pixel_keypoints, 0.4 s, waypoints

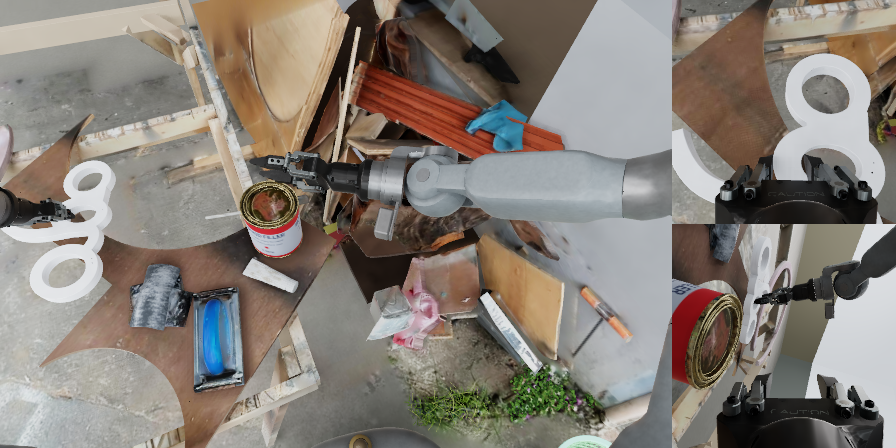R -127 -95 716, -98 -13 17, -14 -26 -96, 51. L -567 -14 877, -4 7 100, 99 -15 5, 35. Camera 798, 0 -49 -87

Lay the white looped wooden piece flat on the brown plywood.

R494428500431429503419403496 L190490515234496512225498514
